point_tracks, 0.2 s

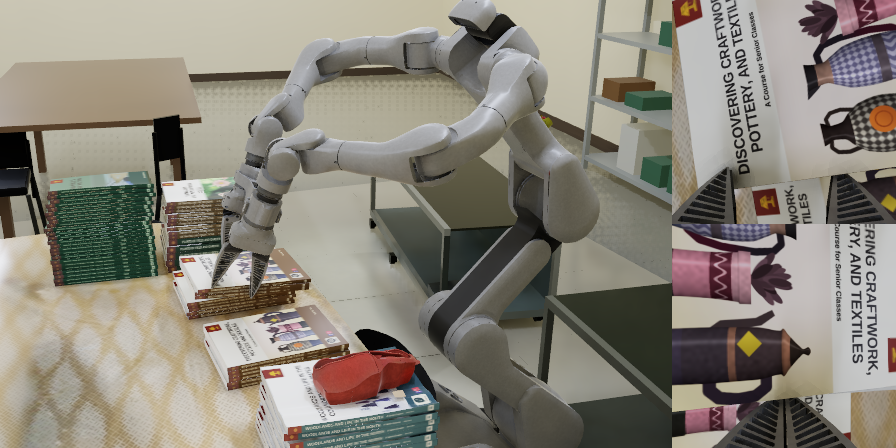R -276 80 2046, -30 95 12, -87 -22 -43, 0. L -234 142 1830, -36 84 40, 92 27 27, 81. Camera 893, 0 -94 -34
0: (241.4, 210.6, 2.031)
1: (231.5, 256.0, 2.050)
2: (224.2, 254.3, 2.041)
10: (250.1, 242.7, 1.782)
11: (254.4, 291.9, 1.844)
12: (211.8, 280.9, 1.816)

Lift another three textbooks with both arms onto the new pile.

0: (237.2, 205.6, 2.063)
1: (228.0, 250.8, 2.077)
2: (220.8, 249.2, 2.068)
10: (243.0, 231.3, 1.842)
11: (247.4, 278.6, 1.906)
12: (206.3, 267.1, 1.881)
